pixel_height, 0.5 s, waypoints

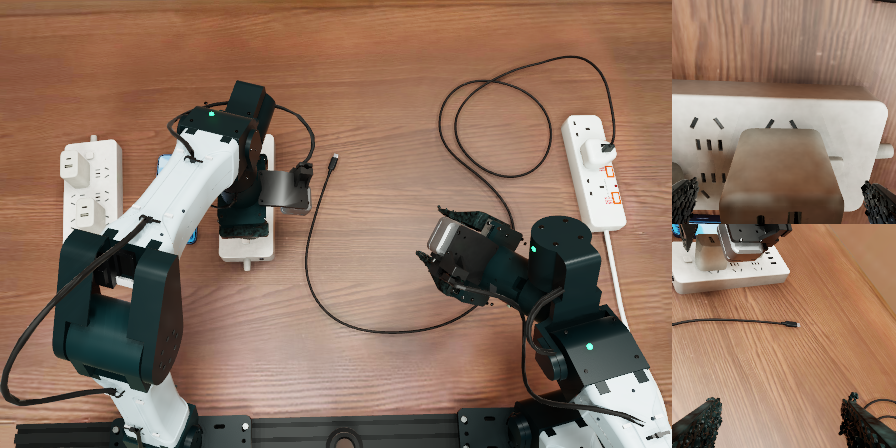R 134 709 207, -63 51 59, 44 -40 81, 55. L -129 833 282, 0 100 -3, 5 -3 -100, 73. Camera 905, 0 95 30, 100 0 0

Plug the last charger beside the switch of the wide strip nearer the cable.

R438236196500500500501 L238199160505500499501
